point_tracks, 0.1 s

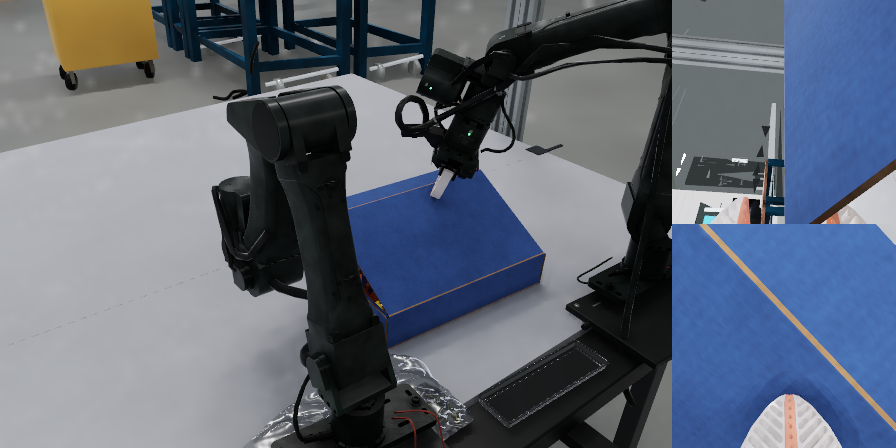R 169 -55 1020, -32 80 51, 21 -47 86, 0. L -11 -24 980, 69 -34 63, 6 90 42, 31. Camera 625, 0 -86 -51
0: (468.8, 128.2, 0.959)
1: (437.0, 193.8, 1.012)
2: (437.8, 188.8, 1.029)
10: (272.4, 235.5, 0.904)
11: (330.4, 223.5, 0.991)
12: (328.4, 194.4, 0.969)

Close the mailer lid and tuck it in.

0: (468.9, 128.1, 0.959)
1: (437.1, 193.8, 1.012)
2: (437.9, 188.7, 1.029)
10: (272.4, 235.5, 0.904)
11: (330.3, 222.2, 0.990)
12: (328.5, 195.7, 0.970)
